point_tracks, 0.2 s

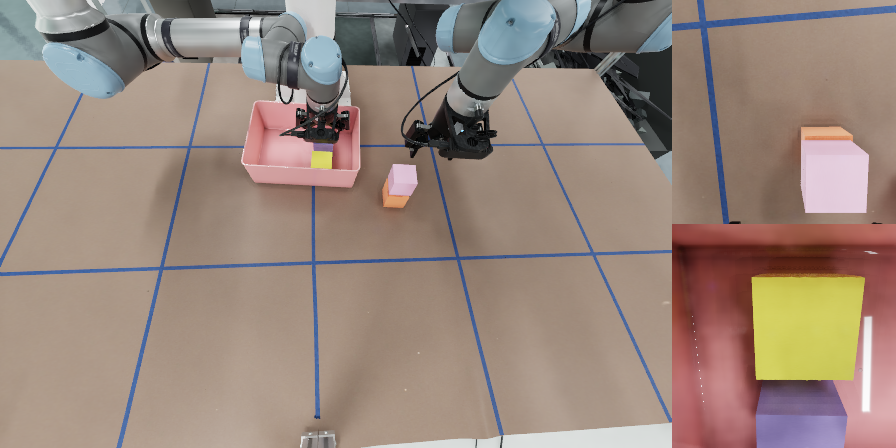R -37 -277 805, -4 11 99, -100 -5 -3, 88. L 224 -162 635, -4 32 95, -100 -5 -3, 87. Camera 698, 5 -41 -91
0: (323.2, 110.8, 0.685)
1: (341.4, 133.0, 0.806)
2: (305.7, 131.0, 0.803)
10: (453.2, 121.7, 0.522)
11: (407.9, 154.8, 0.634)
12: (452.4, 157.2, 0.637)

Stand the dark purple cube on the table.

0: (323.0, 114.3, 0.692)
1: (341.0, 135.8, 0.813)
2: (305.5, 133.8, 0.809)
10: (453.2, 121.7, 0.522)
11: (407.7, 154.8, 0.634)
12: (452.5, 157.2, 0.637)
